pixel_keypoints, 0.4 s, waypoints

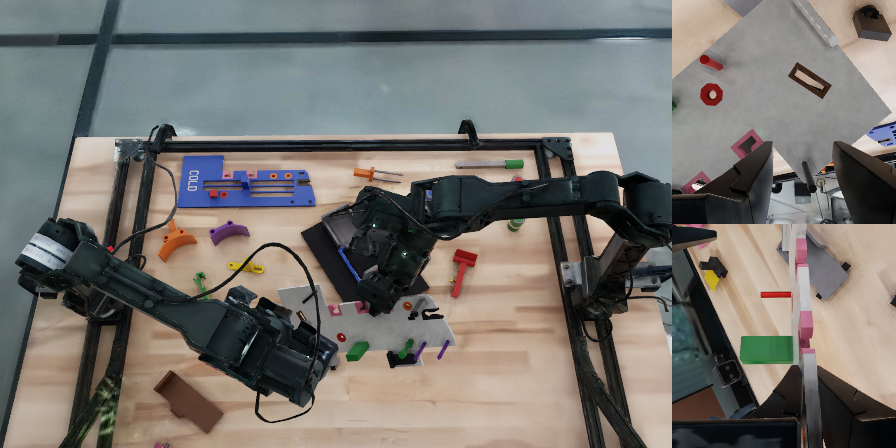R 66 134 888, -39 79 48, 44 -30 85, 6. L -62 153 883, 34 -8 94, -84 -46 27, 31. Camera 1041, -1 -43 -90

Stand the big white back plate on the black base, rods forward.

R582559467555666448564663440 L414673445451654448466692442
